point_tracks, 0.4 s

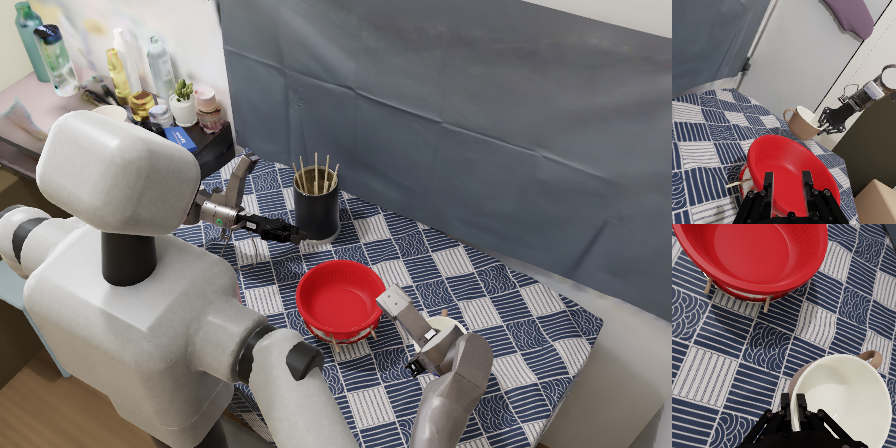R 160 248 1176, -8 20 98, 79 -58 18, 7. L -80 28 1314, 92 29 -25, -32 22 -92, 29. Camera 1154, 0 -68 -73
0: (435.8, 356.5, 1.059)
1: (415.6, 360.6, 1.174)
2: (426.5, 351.8, 1.179)
10: (247.3, 220.9, 1.344)
11: (293.6, 240.3, 1.292)
12: (302.4, 234.7, 1.337)

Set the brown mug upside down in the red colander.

0: (433.5, 316.5, 1.069)
1: (416.7, 323.9, 1.184)
2: (422.3, 315.0, 1.188)
10: (260.1, 206.4, 1.348)
11: (300.2, 232.8, 1.286)
12: (313.1, 223.0, 1.324)
